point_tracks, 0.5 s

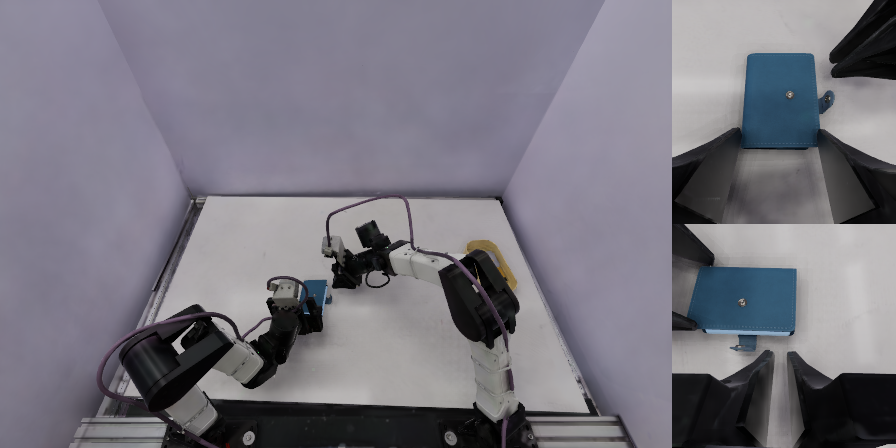R -2 166 936, -79 35 50, 11 -72 68, 11. L -82 231 893, 24 -46 86, 95 -8 -31, 74. Camera 857, -1 -66 -75
0: (370.4, 270.0, 0.876)
1: (334.6, 286.3, 0.925)
2: (335.7, 277.2, 0.946)
10: (290.6, 341.6, 0.790)
11: (322.2, 307.9, 0.878)
12: (290.7, 308.1, 0.907)

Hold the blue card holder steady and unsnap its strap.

0: (367.6, 269.5, 0.879)
1: (331.8, 285.1, 0.928)
2: (333.1, 276.3, 0.949)
10: (281.2, 339.3, 0.792)
11: (313.5, 301.9, 0.864)
12: (292.6, 308.4, 0.910)
